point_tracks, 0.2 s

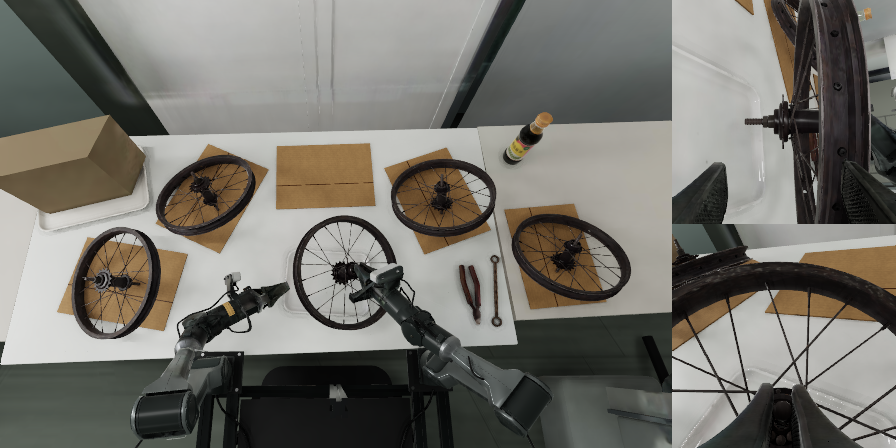R 65 118 1024, -57 -53 63, 82 -30 49, 9. L -149 170 1029, 80 -35 49, 44 -21 -87, 61. Camera 1193, 1 -35 -94
0: (390.3, 298.4, 0.948)
1: (356.1, 270.6, 1.017)
2: (364.9, 266.7, 1.031)
10: (237.9, 308.9, 0.970)
11: (284.6, 287.2, 0.993)
12: (275.0, 289.1, 1.064)

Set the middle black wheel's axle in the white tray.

0: (389.3, 300.2, 0.967)
1: (356.8, 272.6, 1.037)
2: (362.7, 269.8, 1.047)
10: (237.9, 309.0, 0.970)
11: (284.7, 287.3, 0.993)
12: (275.0, 289.1, 1.065)
